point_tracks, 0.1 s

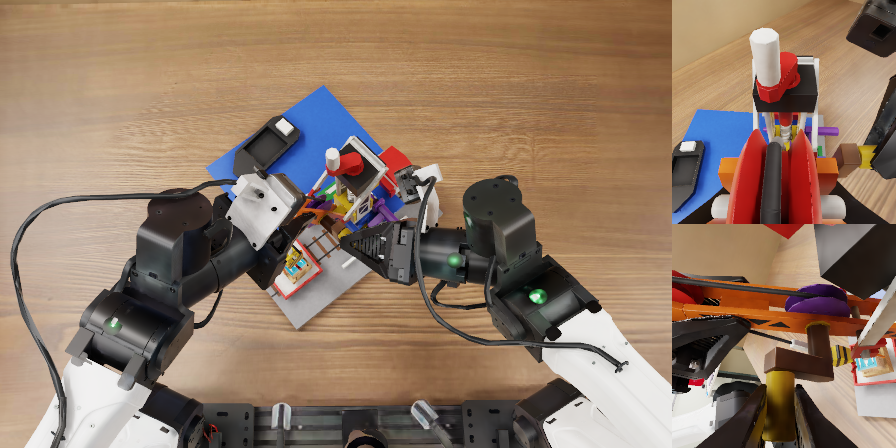R 21 22 683, -91 -10 41, 42 -8 90, 15. L -47 -16 671, 64 -43 63, 69 69 -23, 27. Camera 890, -1 -31 -95
0: (450.9, 254.4, 0.633)
1: (347.5, 243.5, 0.667)
2: (358.8, 240.3, 0.699)
10: (218.5, 258.0, 0.595)
11: (309.8, 224.1, 0.665)
12: (283.0, 197.1, 0.676)

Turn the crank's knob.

0: (450.6, 254.1, 0.633)
1: (347.7, 243.0, 0.668)
2: (358.1, 240.1, 0.697)
10: (217.6, 257.1, 0.593)
11: (307.1, 221.1, 0.664)
12: (283.4, 197.4, 0.674)
